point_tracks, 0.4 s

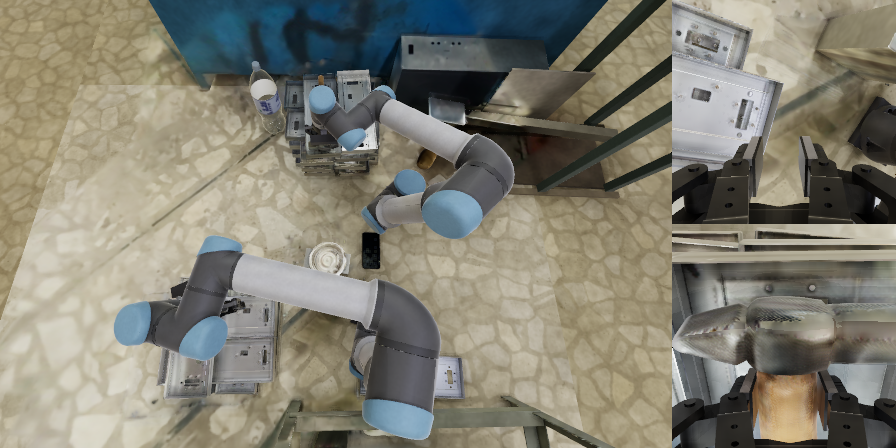R -45 -338 1077, -2 4 100, -100 5 -2, 34. L -280 233 786, 32 17 93, 89 -38 -24, 24. Camera 1173, 0 -29 -96
0: (323.3, 122.9, 0.957)
1: (331.3, 135.1, 1.078)
2: (317.2, 135.7, 1.077)
10: (202.4, 312.8, 0.674)
11: (241.7, 305.1, 0.781)
12: (228.9, 310.0, 0.791)

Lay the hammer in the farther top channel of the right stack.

0: (323.4, 124.5, 0.965)
1: (334.9, 136.2, 1.086)
2: (313.7, 137.2, 1.085)
10: (202.4, 312.8, 0.674)
11: (241.7, 305.1, 0.781)
12: (229.0, 310.0, 0.791)
